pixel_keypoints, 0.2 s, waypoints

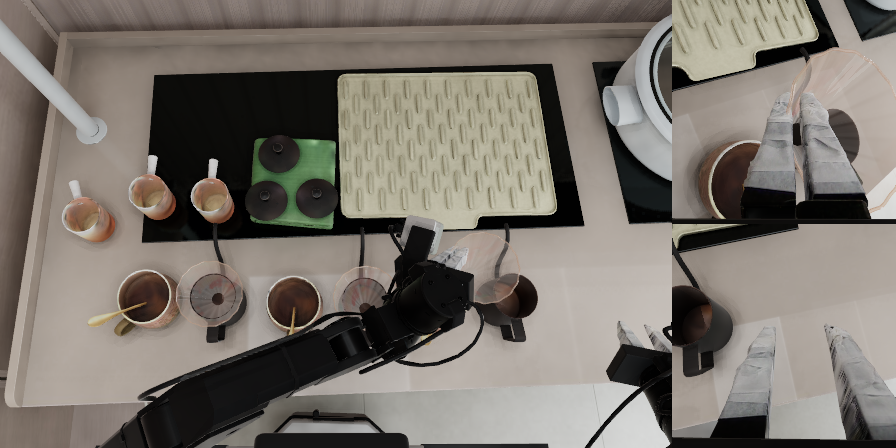R 397 139 655, 14 -50 86, 98 19 -5, 34. L 171 41 702, 59 -47 66, 80 21 -56, 7. Camera 853, 1 -30 -95

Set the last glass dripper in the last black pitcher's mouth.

R840767500777650500822663500 L603627519650563519638557514
